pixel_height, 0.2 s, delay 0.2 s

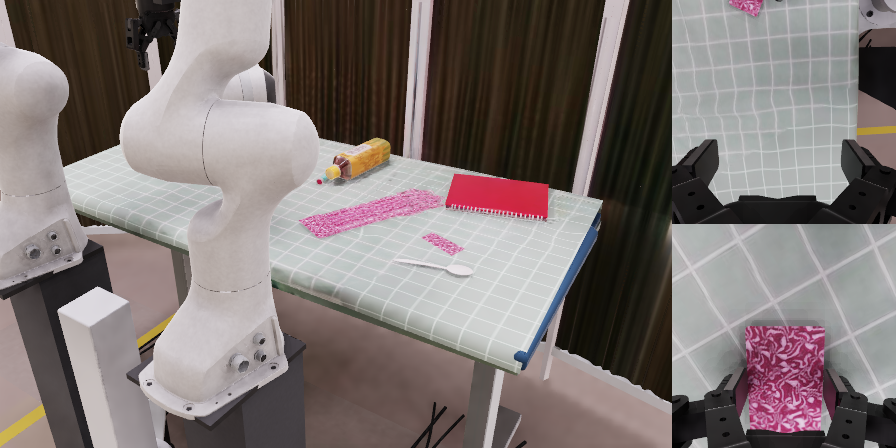R -192 602 1236, 2 100 1, -88 2 -48, 52. L -364 327 1299, -1 100 1, -60 0 -80, 85. Camera 623, 0 48 88, 100 0 0

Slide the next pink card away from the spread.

R250194019501500499511
